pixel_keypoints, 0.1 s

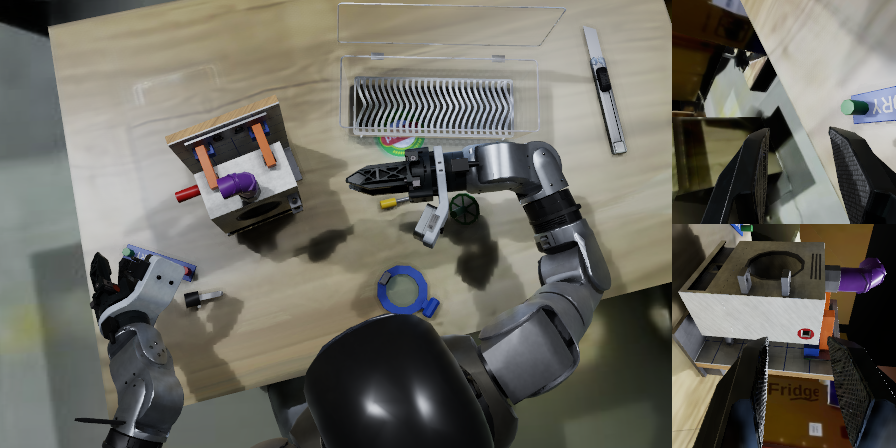R 26 -51 811, -99 10 13, -14 -15 -98, 31. L -291 49 857, -42 -63 65, 57 37 73, 32. Camera 931, 0 -17 -99

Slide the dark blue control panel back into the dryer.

R618423500523446503519431497 L287660498293568501261550510
